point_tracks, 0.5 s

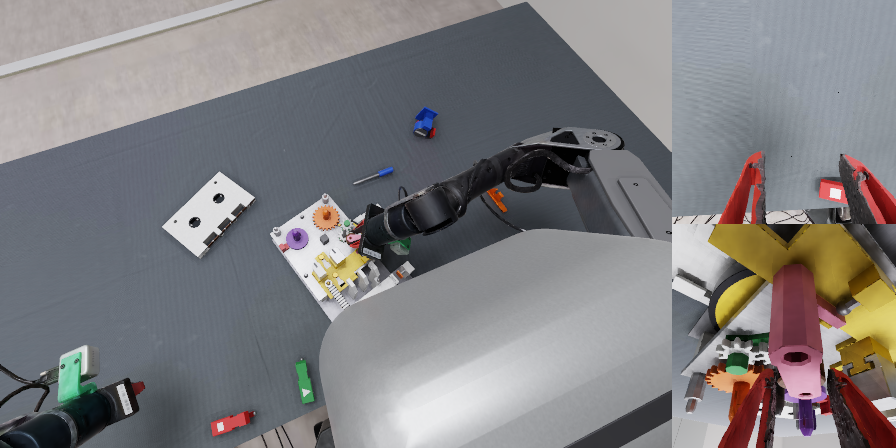R 39 31 720, -48 24 84, -20 91 -37, 25. L -339 274 533, 0 12 99, 92 -38 5, 36. Camera 773, 0 -38 -93
0: (386.9, 225.5, 0.619)
1: (355.5, 228.9, 0.729)
2: (351.8, 247.7, 0.712)
10: (68.8, 428.8, 0.414)
11: (144.7, 385.0, 0.535)
12: (111.9, 399.0, 0.532)

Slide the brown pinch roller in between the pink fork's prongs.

0: (385.9, 225.6, 0.619)
1: (354.3, 230.7, 0.727)
2: (351.2, 246.7, 0.712)
10: (68.7, 428.9, 0.414)
11: (144.8, 385.0, 0.535)
12: (111.6, 399.2, 0.532)
